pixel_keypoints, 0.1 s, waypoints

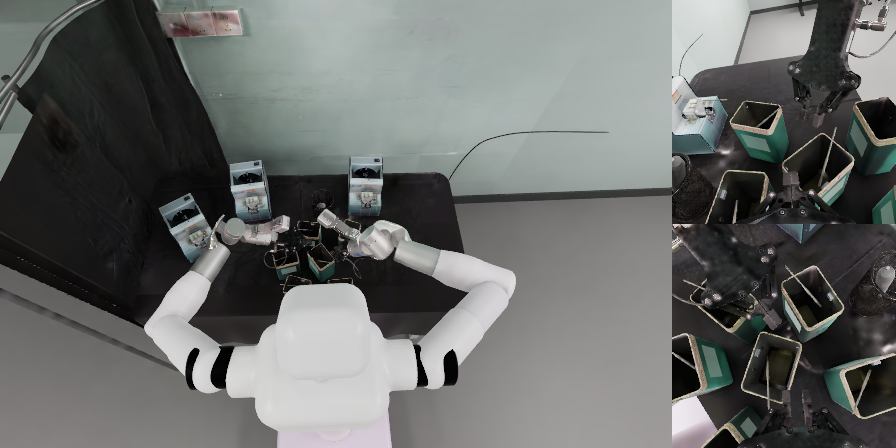R -1 89 1269, -44 14 89, 57 -72 40, 13. L -93 62 1288, 89 15 43, 2 92 -38, 0. Camera 1319, 1 -48 -88

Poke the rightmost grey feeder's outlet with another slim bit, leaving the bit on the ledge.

R515539495495554493501539496 L439520500
